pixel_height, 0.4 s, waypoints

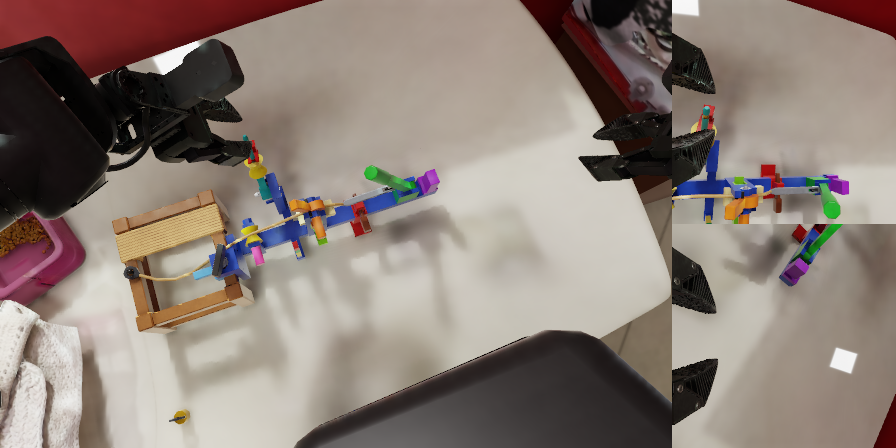R 386 701 292, -40 87 29, 59 0 81, 43. L -139 668 304, 38 87 31, 39 15 -91, 35. Camera 942, 0 97 24, 100 0 0

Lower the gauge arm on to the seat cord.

R591149241500498500501 L245132264499501500501
